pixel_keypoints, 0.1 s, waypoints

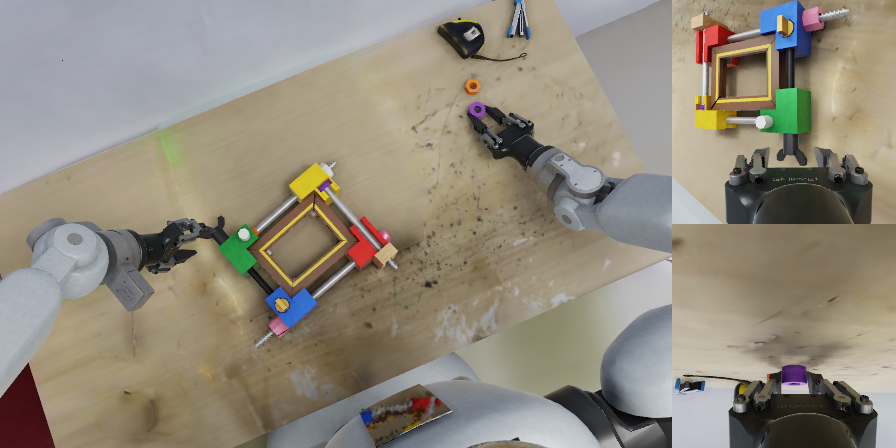R 274 -214 1306, -49 -59 64, -83 55 -13, 30. L -230 31 1166, 44 -6 90, -64 68 36, 55. Camera 1239, 0 -22 -98

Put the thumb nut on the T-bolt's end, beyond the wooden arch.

R682381489645329488637337491 L325533494365534489378512500
